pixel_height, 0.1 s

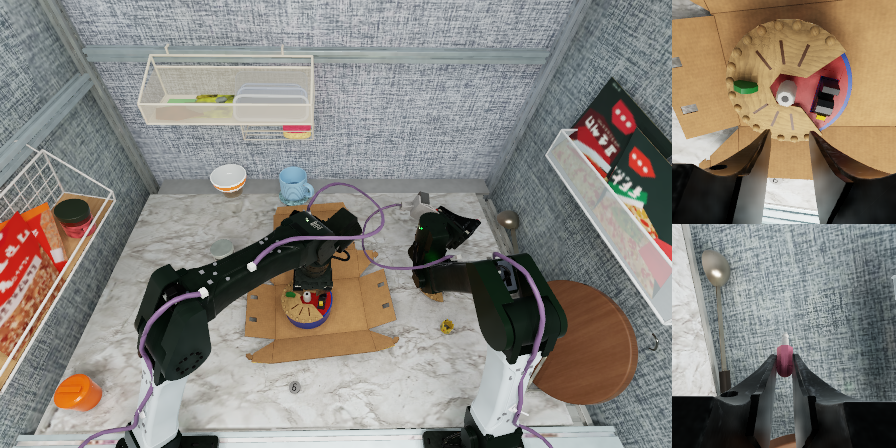R 355 628 545, 69 3 72, 20 -97 -16, 13. L -51 685 386, -13 93 34, 99 12 5, 31. Camera 806, 1 76 65, 100 -1 0

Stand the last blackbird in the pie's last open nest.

R472223178500500500487 L306290115499496507501
